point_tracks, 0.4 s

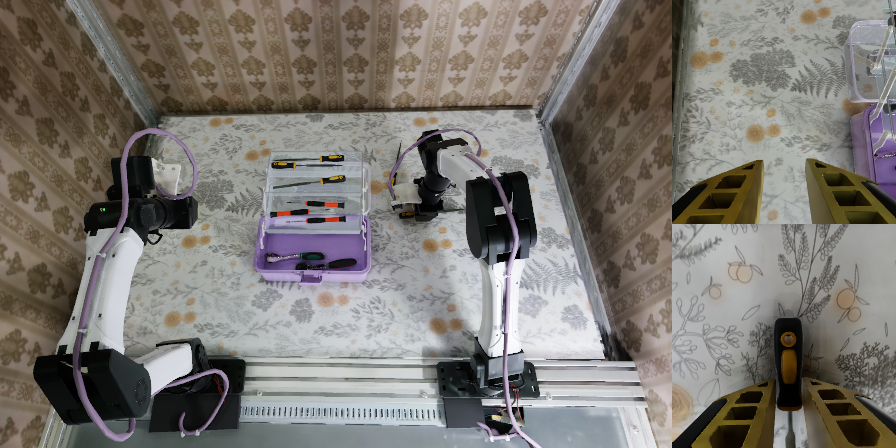R 211 -28 1082, -12 49 86, -10 -87 48, 16. L -322 -30 886, 5 -10 99, 100 1 -5, 25. Camera 954, -5 -49 -87
0: (433.5, 186.3, 0.978)
1: (419.9, 219.1, 1.073)
2: (417.1, 206.9, 1.091)
10: (154.8, 213.7, 0.767)
11: (192.8, 209.7, 0.885)
12: (171.6, 209.5, 0.888)

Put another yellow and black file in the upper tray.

0: (437.3, 166.4, 0.902)
1: (423.6, 199.0, 1.004)
2: (421.9, 191.7, 1.013)
10: (154.9, 213.7, 0.767)
11: (193.0, 209.7, 0.885)
12: (171.6, 209.5, 0.888)
